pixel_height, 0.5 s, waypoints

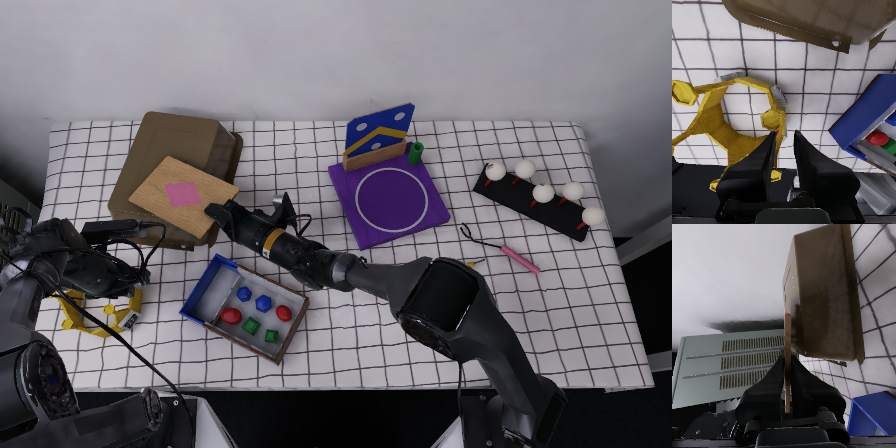R -211 712 345, -84 18 51, 15 98 -11, 5. L -373 763 211, 1 100 -1, 100 -1 8, 21. Camera 850, 1 91 41, 100 -1 0

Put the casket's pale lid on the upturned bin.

R207200114506486511495 L120291092501503501501
